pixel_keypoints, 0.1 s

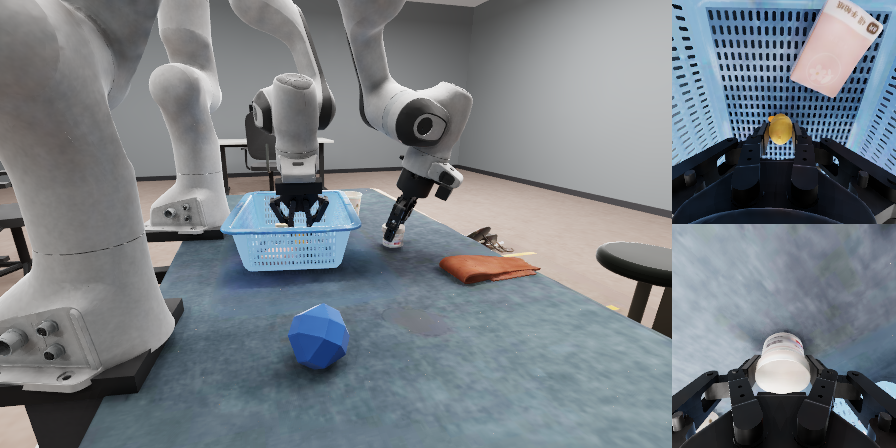R 135 19 794, -31 85 42, -43 27 -86, 49. L -84 14 790, -2 85 52, -99 4 -11, 26. Camera 294, 0 -95 -30

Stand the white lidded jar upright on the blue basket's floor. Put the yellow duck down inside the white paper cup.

R577444500559510480554515522 L461432496459502499468502495
